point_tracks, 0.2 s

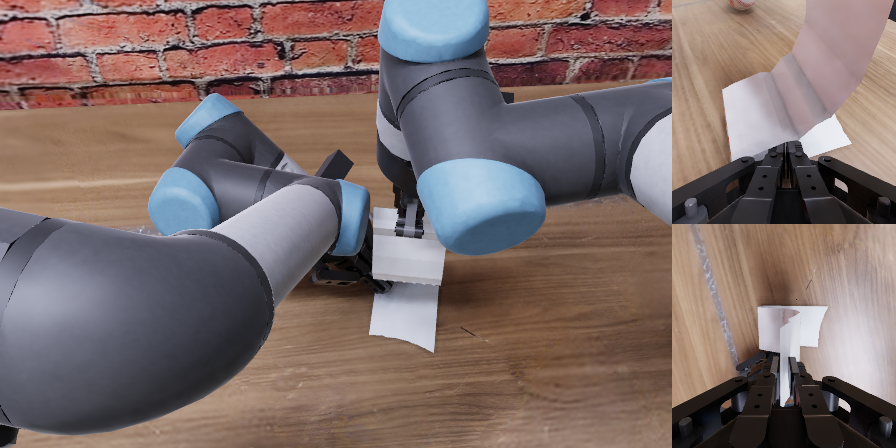R 77 -10 787, 3 47 88, -14 88 -46, 8. L 52 69 952, 71 65 25, -44 70 -57, 1. Camera 799, 0 -64 -77
0: (418.3, 149.6, 0.681)
1: (411.7, 202.5, 0.793)
2: (409.2, 226.1, 0.780)
10: (308.3, 216.3, 0.922)
11: (373.9, 285.4, 0.946)
12: (380.8, 273.0, 0.958)

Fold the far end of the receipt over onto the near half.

0: (423.2, 119.1, 0.692)
1: (415.5, 182.3, 0.801)
2: (413.9, 198.3, 0.791)
10: (308.3, 216.3, 0.922)
11: (374.1, 285.1, 0.946)
12: (380.6, 273.3, 0.958)
